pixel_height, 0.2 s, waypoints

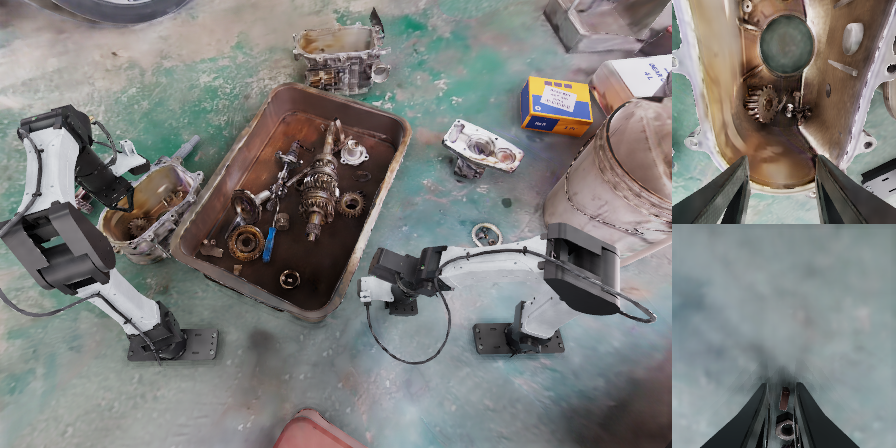R 125 913 263, -24 97 -1, -3 0 100, 18. L -496 750 452, 0 100 -1, 82 -1 -57, 44. Camera 928, 0 88 47, 100 0 0

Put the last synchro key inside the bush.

R389303014500500499496 L122202179500500500499
